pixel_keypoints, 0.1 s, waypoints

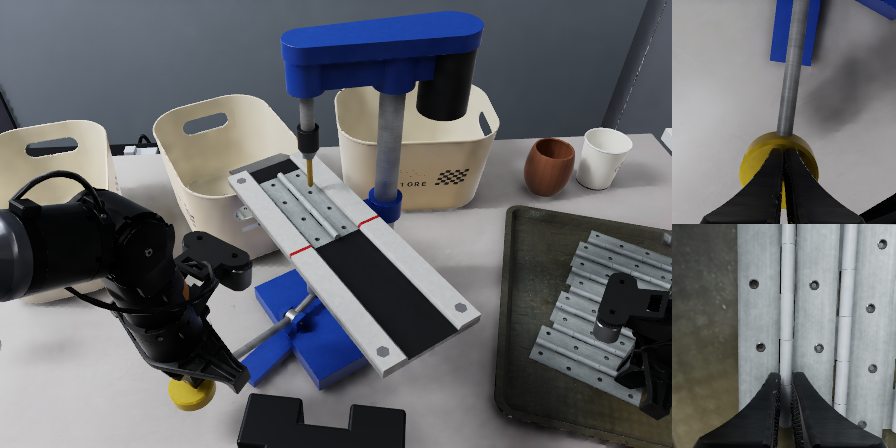R 348 179 657, -17 60 78, 52 -62 59, 7. L -146 155 579, 8 66 75, 84 37 -40, 0. Camera 597, 0 -74 -68

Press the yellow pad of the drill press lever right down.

R868609431800700442804680437 L330668541371757535357744534
